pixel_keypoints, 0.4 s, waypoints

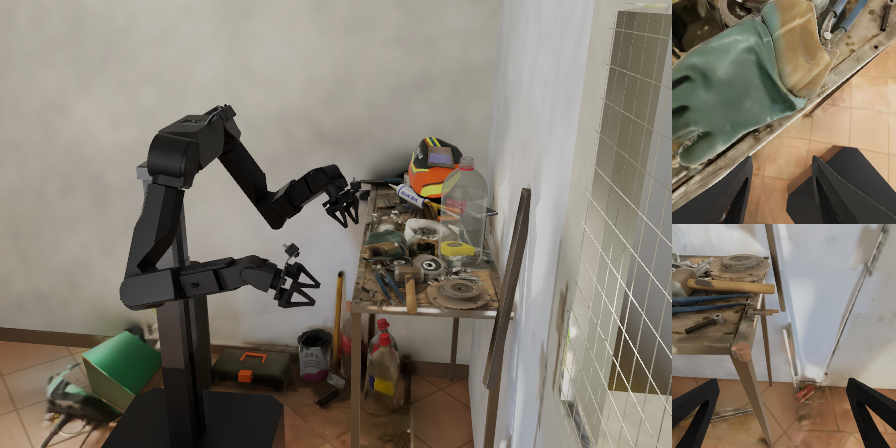R -58 177 1587, 93 36 3, -10 32 -94, 100. L 46 -5 1951, 42 90 -12, -70 24 -67, 46. Camera 766, 0 -94 -34

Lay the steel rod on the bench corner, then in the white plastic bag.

R430583489476595487470624491 L508454446511514451526507445
